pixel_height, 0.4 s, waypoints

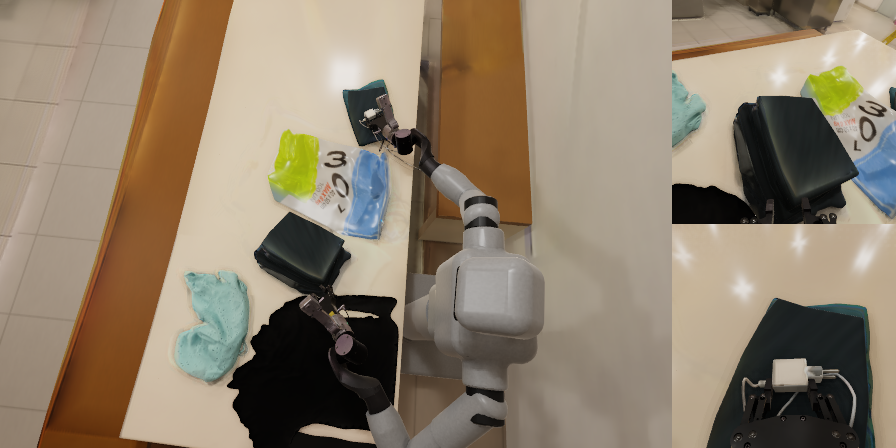R 157 1391 880, -38 54 75, 89 1 45, 40. L -52 1259 141, -39 62 68, 71 -27 65, 32. Camera 1460, 0 96 29, 100 0 0

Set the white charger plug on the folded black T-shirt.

R372118061501499499517 L319293200500500500499
